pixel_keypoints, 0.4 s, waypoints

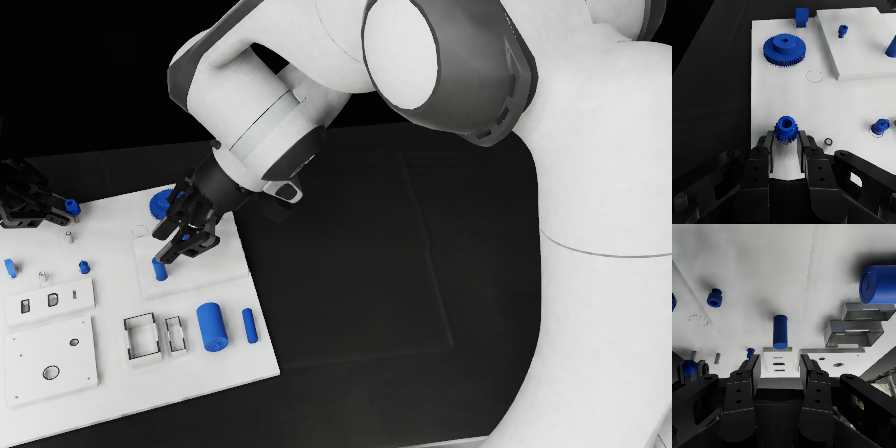R -227 23 1015, -68 62 40, 27 71 -65, 36. L -413 -21 1127, 70 36 62, 21 73 -66, 20. Camera 858, 0 -67 -74

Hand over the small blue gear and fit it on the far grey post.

R387441499330501501335550499 L151437506227491511227477500
